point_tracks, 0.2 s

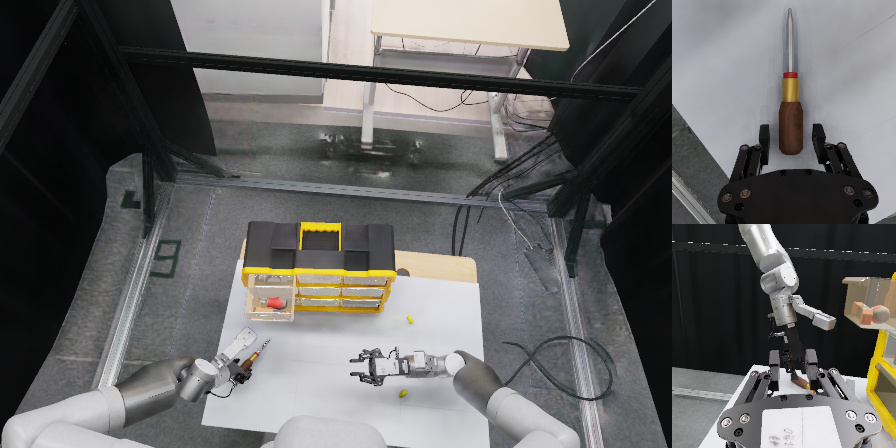R 52 357 1096, -96 -8 -28, -4 -92 39, 24. L -270 409 1257, 20 18 96, 80 53 -27, 39. Camera 1346, 2 -49 -87
0: (400.9, 366.7, 1.129)
1: (357.2, 376.6, 1.088)
2: (356.2, 358.2, 1.105)
10: (222.4, 373.4, 1.142)
11: (249.3, 373.7, 1.249)
12: (233.8, 360.8, 1.265)

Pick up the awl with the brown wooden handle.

0: (400.9, 366.7, 1.130)
1: (357.2, 376.6, 1.087)
2: (356.2, 358.1, 1.105)
10: (225.5, 373.5, 1.158)
11: (251.5, 374.2, 1.265)
12: (236.2, 361.3, 1.282)
